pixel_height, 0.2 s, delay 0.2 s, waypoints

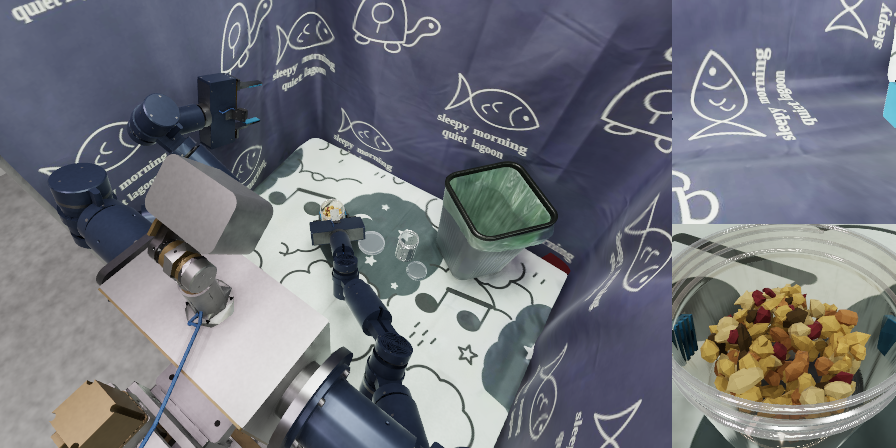R -12 977 729, -12 47 87, 99 0 14, 79. L -210 599 808, 58 34 74, -19 94 -28, 92. Camera 1017, 0 82 58, 100 0 0

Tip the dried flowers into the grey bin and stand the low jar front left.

R333214040501501500494 L255102419500500500499
